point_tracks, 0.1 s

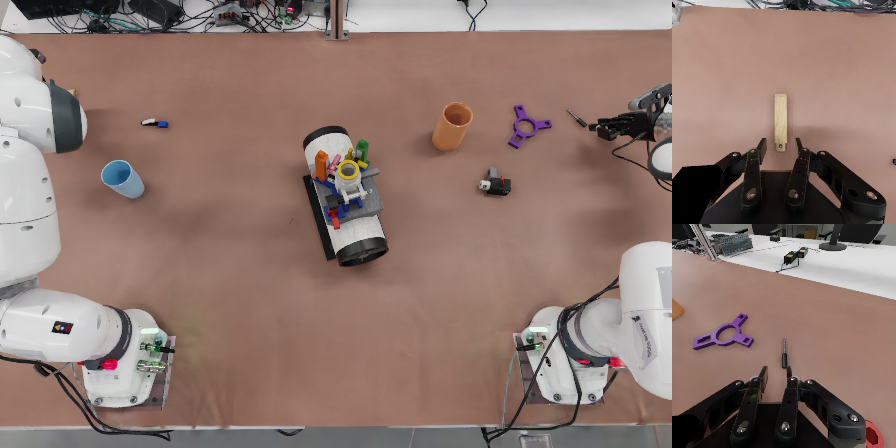R 760 -286 1157, -35 -25 90, 85 -49 19, 31. L -821 -343 1181, -4 5 100, 99 -10 4, 47. Camera 1038, 0 -35 -94
0: (641.4, 126.3, 1.048)
1: (592.0, 129.1, 1.152)
2: (604.6, 121.4, 1.162)
10: (28.6, 92.7, 1.061)
11: (69.8, 106.8, 1.182)
12: (46.6, 108.9, 1.180)

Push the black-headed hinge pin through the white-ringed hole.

0: (633.5, 123.7, 1.072)
1: (586.2, 126.2, 1.176)
2: (598.8, 118.8, 1.185)
10: (32.8, 93.6, 1.085)
11: (73.2, 106.8, 1.205)
12: (50.6, 108.6, 1.203)
